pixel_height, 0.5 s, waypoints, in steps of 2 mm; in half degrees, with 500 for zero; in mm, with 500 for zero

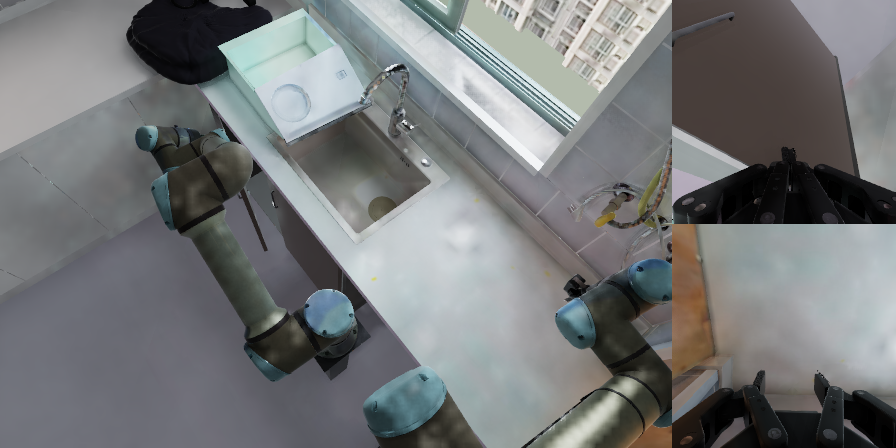R 570 985 245, 14 99 10, -61 0 80, 60. L -431 1282 933, 43 74 51, -87 21 44, 1. Camera 1928, 0 91 42, 100 0 0

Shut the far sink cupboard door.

R582309472500500500499 L224140323507509496499
